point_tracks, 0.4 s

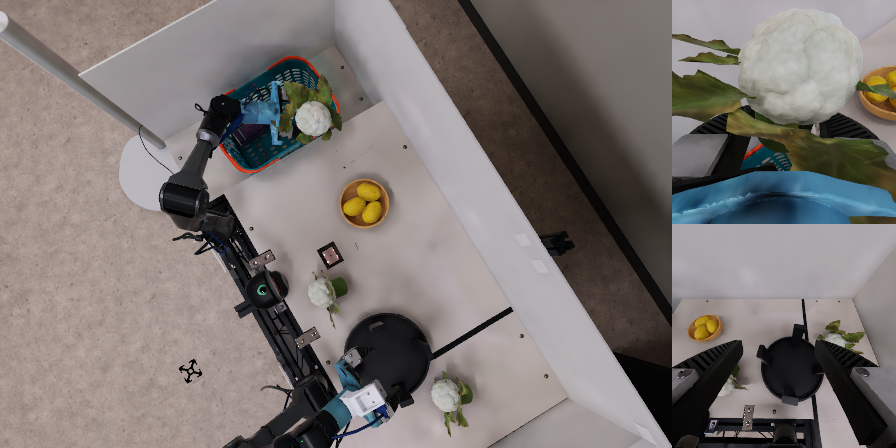R 111 350 1093, 65 -36 67, 53 85 -7, 96. L -76 -299 1263, 89 -6 45, -3 98 19, 59. Camera 1597, 0 -10 -99
0: (350.8, 402.1, 1.013)
1: (369.5, 350.1, 1.097)
2: (395.6, 392.2, 1.090)
10: (266.5, 113.1, 1.208)
11: (308.1, 129.7, 1.270)
12: (308.5, 100.4, 1.255)

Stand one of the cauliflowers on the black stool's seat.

0: (350.8, 402.1, 1.013)
1: (369.5, 350.1, 1.097)
2: (395.6, 392.3, 1.089)
10: (265.9, 112.8, 1.204)
11: (307.9, 121.6, 1.261)
12: (308.1, 107.5, 1.254)
